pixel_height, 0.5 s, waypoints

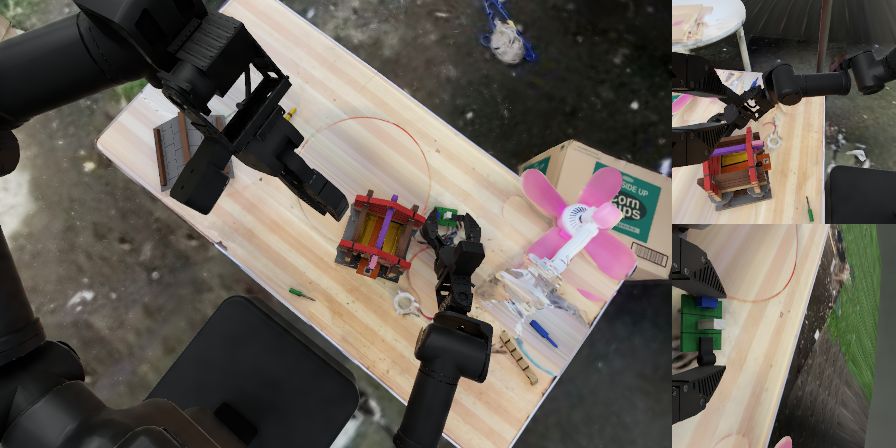R 274 954 194, 10 51 86, 99 3 -14, 72. L -8 550 124, 54 76 -36, -65 65 40, 28. Camera 985, 0 98 18, 100 0 0

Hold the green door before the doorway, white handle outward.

R460208209469447486460 L331207434500500500501
